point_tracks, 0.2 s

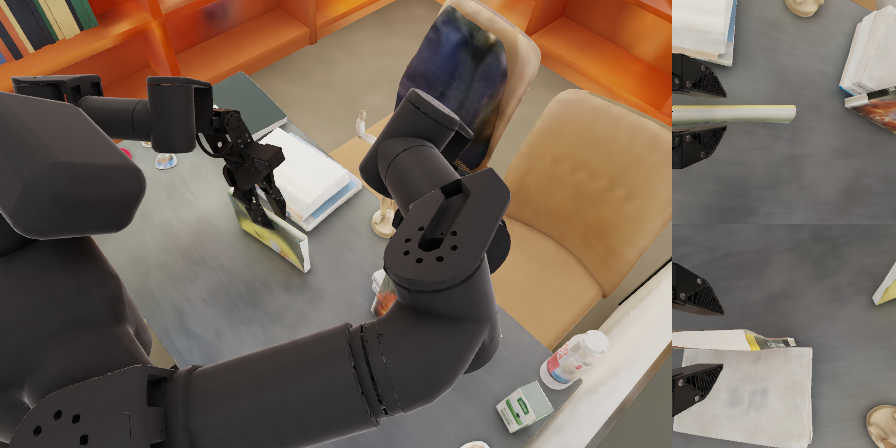R 132 84 867, -7 69 72, 86 -32 39, 49. L -131 -8 1037, 34 75 57, -62 63 -46, 30. Camera 981, 0 -55 -83
0: (423.4, 224.6, 0.780)
1: (394.2, 278.3, 0.853)
2: (425.4, 264.2, 0.880)
10: (249.0, 174.6, 0.969)
11: (266.0, 227.6, 1.026)
12: (282.1, 212.7, 1.049)

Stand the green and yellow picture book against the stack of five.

0: (423.3, 222.9, 0.777)
1: (392.5, 277.9, 0.848)
2: (426.5, 262.9, 0.877)
10: (236.9, 168.0, 0.982)
11: (256.3, 221.3, 1.034)
12: (272.6, 206.3, 1.058)
